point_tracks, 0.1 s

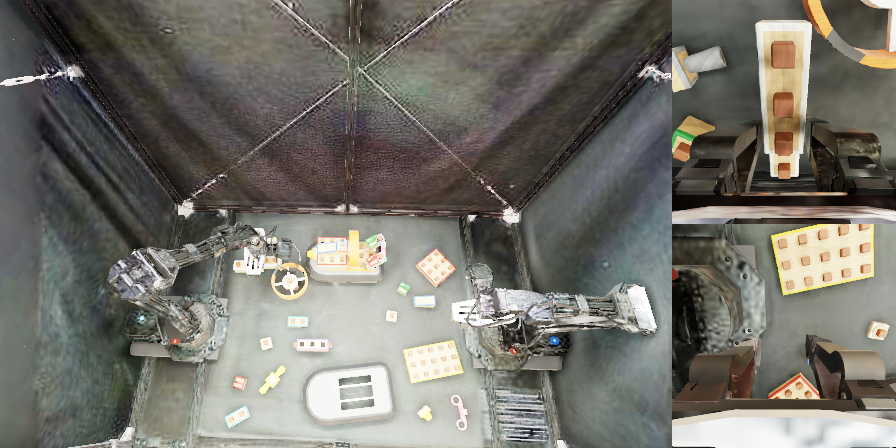R 363 265 1016, 0 44 90, -100 -2 1, 40. L -261 127 1250, -9 45 89, 2 89 -45, 31. Camera 1228, 0 -44 -90
0: (487.2, 312.2, 0.909)
1: (482.5, 323.0, 1.016)
2: (460.0, 322.4, 1.017)
10: (252.8, 248.3, 1.143)
11: (256.2, 269.9, 1.238)
12: (257.4, 255.4, 1.261)

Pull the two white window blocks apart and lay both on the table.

0: (487.2, 312.3, 0.908)
1: (482.5, 323.0, 1.016)
2: (459.9, 322.5, 1.016)
10: (244.1, 239.7, 1.103)
11: (248.9, 257.9, 1.205)
12: (249.4, 252.1, 1.214)
